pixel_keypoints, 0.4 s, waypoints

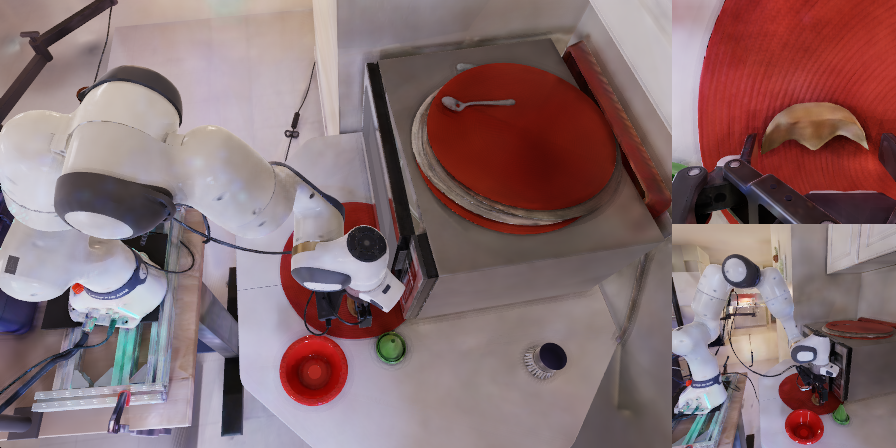R 55 187 1042, 0 45 89, -15 -88 44, 88. Camera 1028, -1 -46 -89

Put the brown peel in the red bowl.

R525592502526644504520588499
